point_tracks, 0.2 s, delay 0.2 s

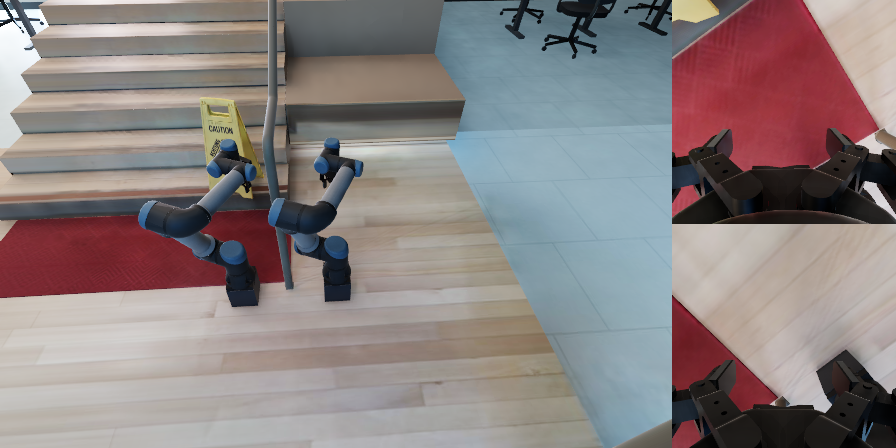R -23 -181 1933, -1 72 70, 79 44 -43, 85. L -508 -191 1928, 0 63 78, 87 38 -31, 85. Camera 1700, 0 -70 -71
0: (331.8, 171.8, 1.849)
1: (324.1, 186.3, 1.955)
2: (339.5, 194.1, 1.910)
10: (235.9, 171.5, 1.835)
11: (248.5, 191.8, 1.912)
12: (233.0, 184.8, 1.944)

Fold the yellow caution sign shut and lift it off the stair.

10: (235.4, 156.9, 1.859)
11: (250.5, 167.9, 1.973)
12: (231.2, 167.5, 1.972)
